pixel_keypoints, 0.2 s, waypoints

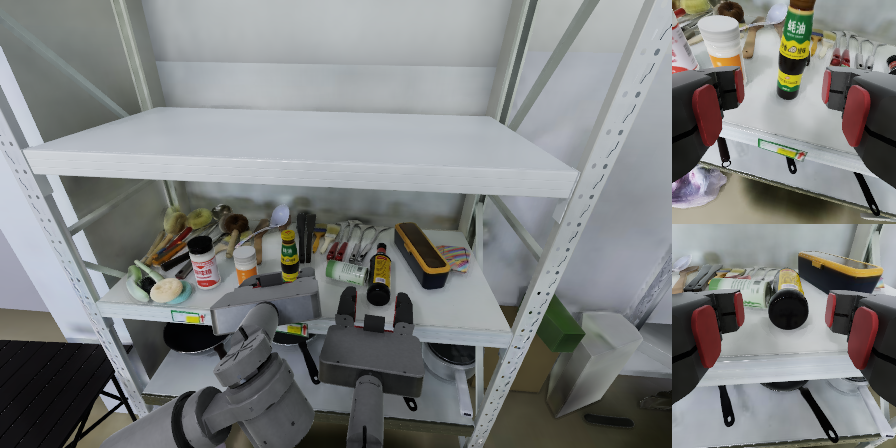R 99 187 802, 16 -25 96, 99 10 -14, 106. L -133 138 794, -7 -2 100, 99 -9 7, 106. Base. Camera 623, 1 -87 -50

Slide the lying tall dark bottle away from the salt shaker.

R539650516517607513566616515 L441599500 B500500500
